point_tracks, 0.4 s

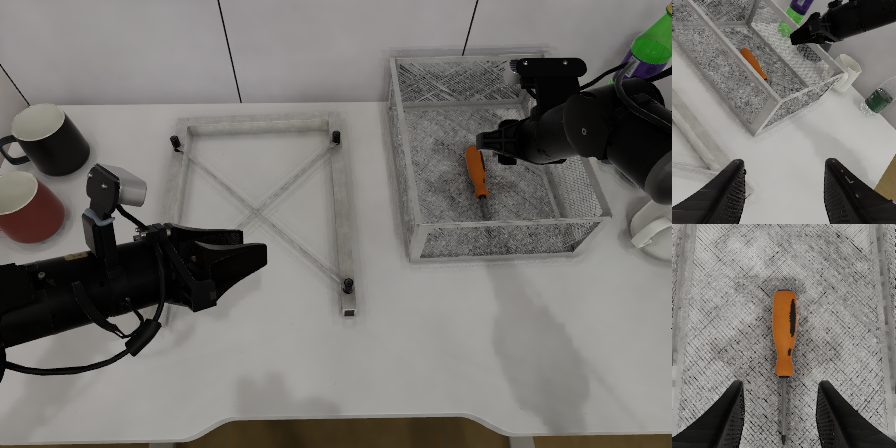R 243 -105 640, -3 -3 100, 100 -2 3, 36. L -90 23 456, 78 -19 59, 62 26 -74, 41. Camera 643, 0 -54 -84
0: (558.7, 132.4, 0.520)
1: (494.4, 147.3, 0.640)
2: (534.9, 146.5, 0.641)
10: (109.8, 280.4, 0.384)
11: (258.2, 258.2, 0.433)
12: (228.0, 239.2, 0.478)

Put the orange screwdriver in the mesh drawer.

0: (568.0, 133.6, 0.501)
1: (499.8, 141.0, 0.619)
2: (541.7, 140.3, 0.621)
10: (110.0, 280.3, 0.384)
11: (258.5, 258.1, 0.433)
12: (228.1, 239.0, 0.478)
